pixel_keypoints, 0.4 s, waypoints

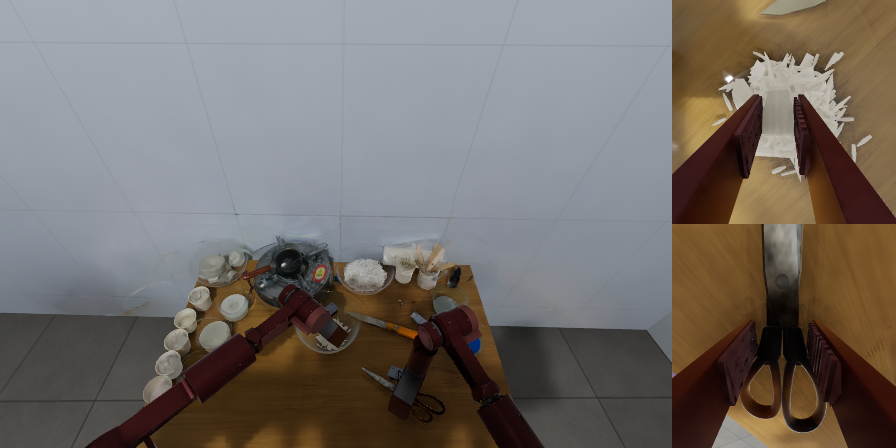R 174 424 791, 1 73 68, 54 -57 61, 33. L -17 298 919, 27 49 83, 71 48 -52, 19. Base. Camera 892, 0 -73 -69

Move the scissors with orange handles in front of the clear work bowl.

R578723492569759506572748481 L481638500497658505492651495 B500500500
